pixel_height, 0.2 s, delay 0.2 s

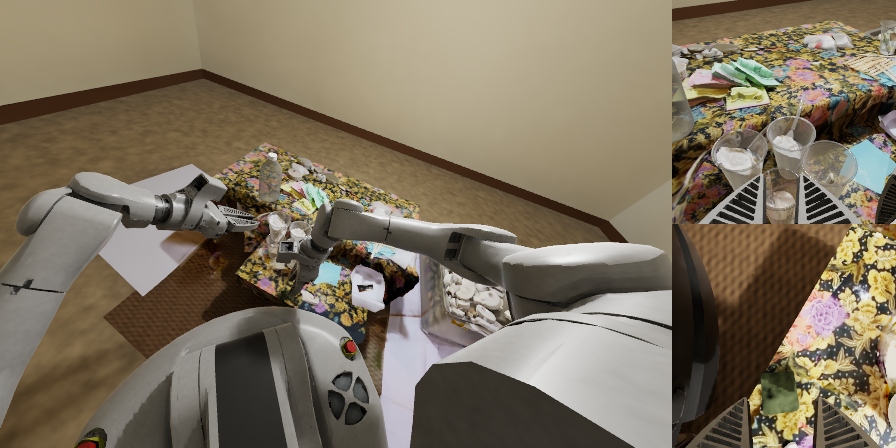R 20 703 398, -20 98 -1, -11 -1 99, 48. L -128 514 482, 57 58 58, 72 0 -70, 22. Base. Head -26 48. Camera 767, 17 68 71, 97 -24 0

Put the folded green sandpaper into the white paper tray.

R291287061500499500502 L252221252500500500502 B500500500
